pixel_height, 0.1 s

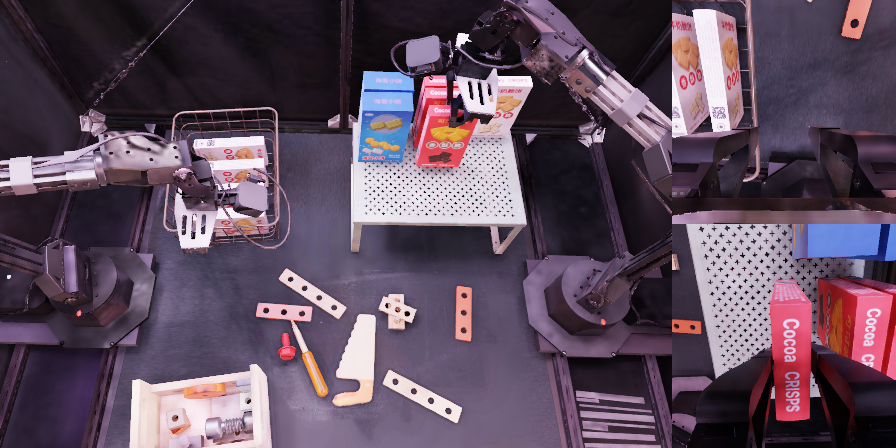R 197 649 524, -18 98 0, 1 0 100, 20. L -228 787 372, -2 100 0, 8 0 -100, 40. Camera 957, 1 90 44, 100 -1 0

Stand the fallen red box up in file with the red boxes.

R451115304501499500489 L204233169500500500499
